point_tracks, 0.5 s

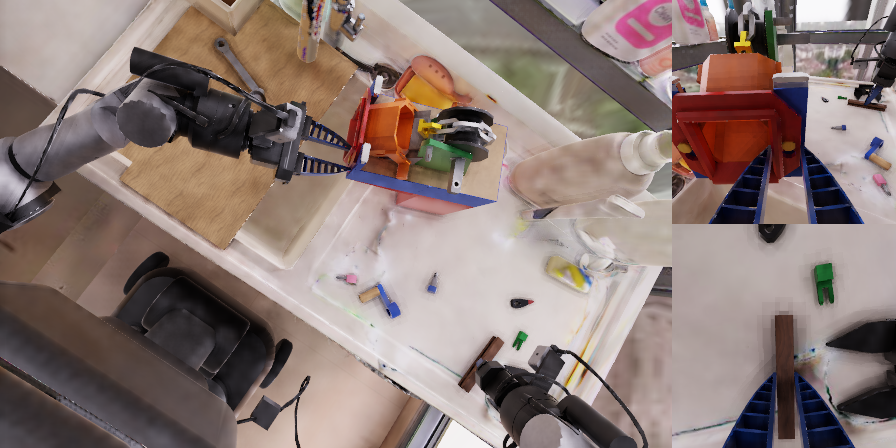R 298 288 754, 1 -7 100, 73 68 4, 17. L 12 -103 594, 94 22 27, -20 97 -12, 27. Camera 743, 15 -8 -98
0: (511.9, 399.7, 0.635)
1: (477.9, 361.3, 0.754)
2: (491.0, 373.6, 0.755)
10: (268.5, 137.0, 0.562)
11: (340.4, 172.8, 0.591)
12: (346.2, 144.5, 0.597)

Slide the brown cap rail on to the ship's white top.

0: (495.4, 384.3, 0.634)
1: (478.4, 361.8, 0.753)
2: (486.7, 369.0, 0.749)
10: (268.9, 137.6, 0.564)
11: (339.3, 178.1, 0.594)
12: (346.9, 141.0, 0.601)
